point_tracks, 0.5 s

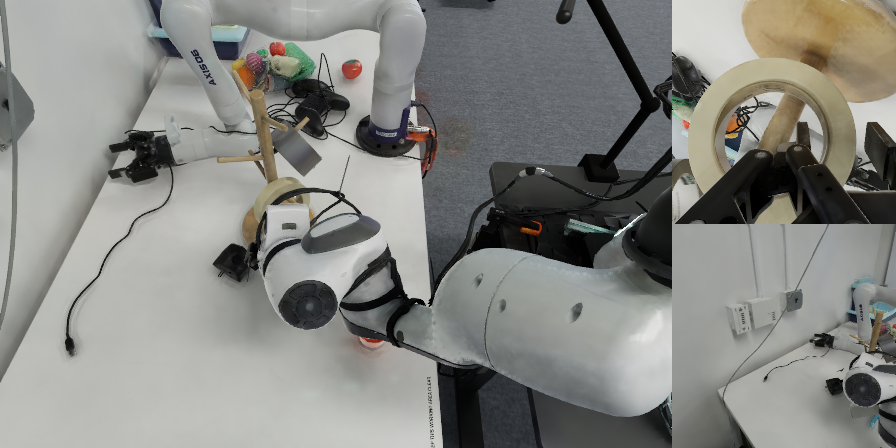R -128 3 819, -28 -28 92, -71 70 0, 42. Camera 752, 0 -59 -80
0: (280.2, 245.7, 0.709)
1: (281.7, 214.2, 0.819)
2: (259.2, 236.4, 0.819)

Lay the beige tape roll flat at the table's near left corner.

0: (278.7, 244.2, 0.712)
1: (272.2, 221.5, 0.822)
2: (265.0, 228.8, 0.822)
